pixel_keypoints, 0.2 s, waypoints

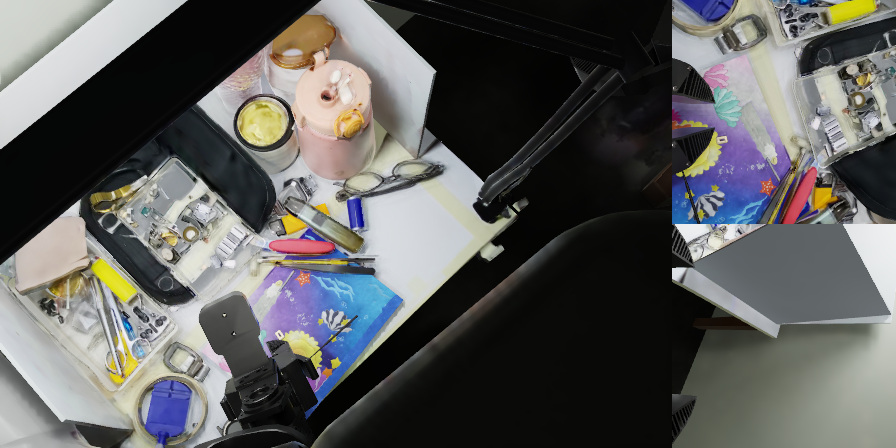R 257 -213 841, -75 -20 63, 41 -89 20, 94. L -86 159 935, -16 -13 98, 90 -43 9, 20. Camera 1007, 0 -24 -97

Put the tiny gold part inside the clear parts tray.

L445712512451669512424691511
